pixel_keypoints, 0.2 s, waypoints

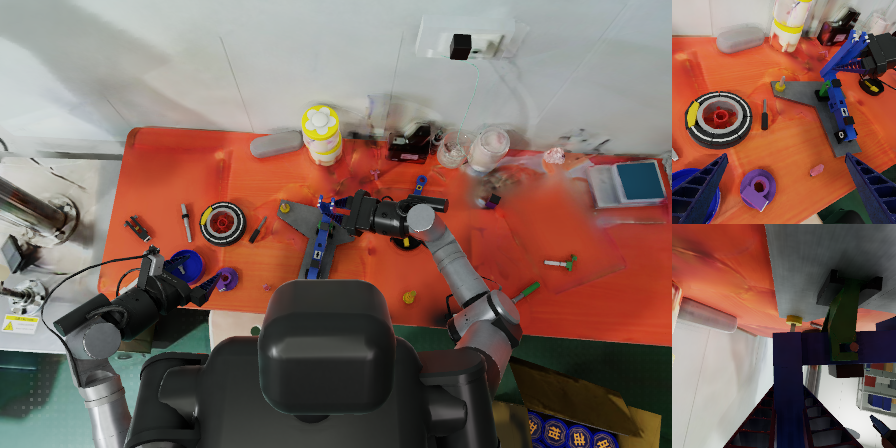R -23 -39 1213, -82 -15 56, -24 97 -10, 20. L -313 98 1060, 55 -49 68, 83 35 -42, 103. Camera 1244, 0 -31 -95

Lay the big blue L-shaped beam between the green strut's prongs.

R529484500492470499491481501 L326608500
